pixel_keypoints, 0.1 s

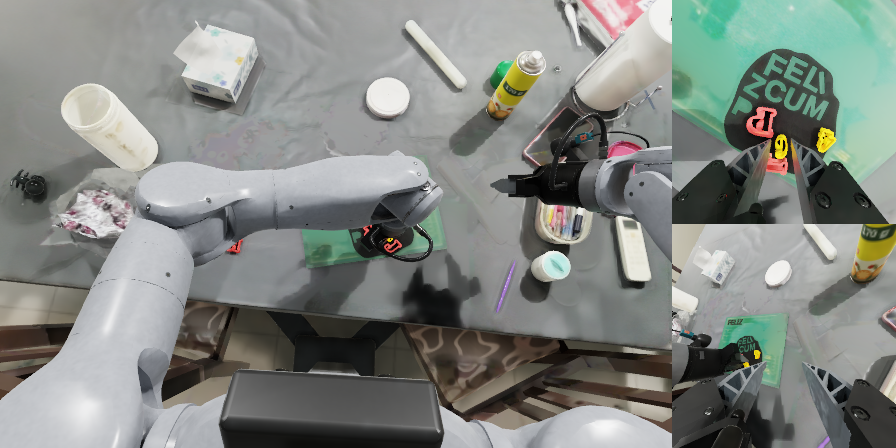R 303 -71 714, -47 -9 88, 88 -12 46, 42. L 108 22 834, 0 30 95, 71 -68 21, 23. Camera 825, 0 -28 -96

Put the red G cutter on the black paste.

R733441500654443498680439502 L560488492558506492546524493
